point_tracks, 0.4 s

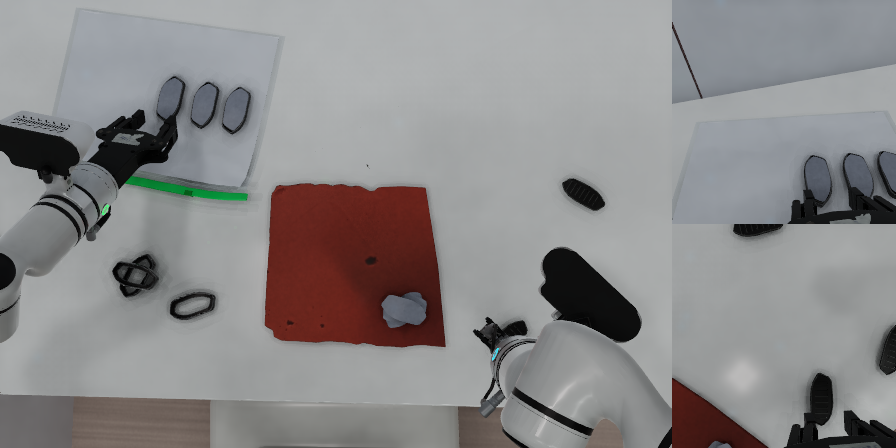R 198 146 770, 14 8 99, 70 70 -16, 31. L -237 -130 851, 25 -60 76, 97 20 -16, 38. Camera 843, -14 -9 -99
0: (518.7, 361.6, 0.651)
1: (489.2, 333.4, 0.774)
2: (521.2, 364.8, 0.766)
10: (105.1, 173.3, 0.760)
11: (173.6, 127.6, 0.847)
12: (132.6, 119.7, 0.856)

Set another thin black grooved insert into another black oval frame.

0: (518.3, 361.3, 0.651)
1: (488.4, 332.5, 0.774)
2: (521.3, 364.8, 0.766)
10: (101.5, 174.2, 0.755)
11: (169.9, 127.3, 0.841)
12: (129.4, 119.6, 0.850)
